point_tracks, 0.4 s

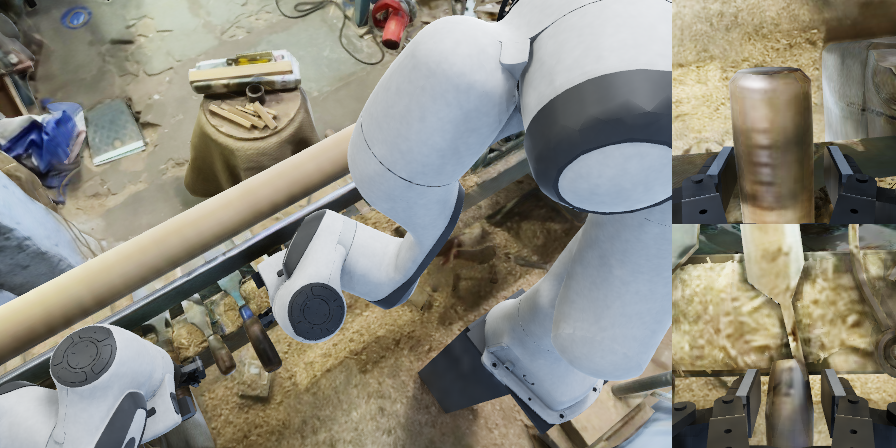R -85 145 866, -19 12 97, 85 -47 23, 35. L -277 288 799, 1 44 90, -89 41 -19, 49. Camera 865, -1 -44 -90
0: (297.8, 303.5, 0.749)
1: (278.2, 308.0, 0.860)
2: (303.6, 293.3, 0.872)
10: (152.8, 379.6, 0.691)
11: (158.9, 398.0, 0.792)
12: (196.7, 378.9, 0.806)

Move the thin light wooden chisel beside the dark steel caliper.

0: (298.0, 301.7, 0.730)
1: (276.1, 307.7, 0.840)
2: (305.7, 290.5, 0.854)
10: (146.5, 377.5, 0.673)
11: (153.5, 397.0, 0.775)
12: (192.4, 377.5, 0.788)
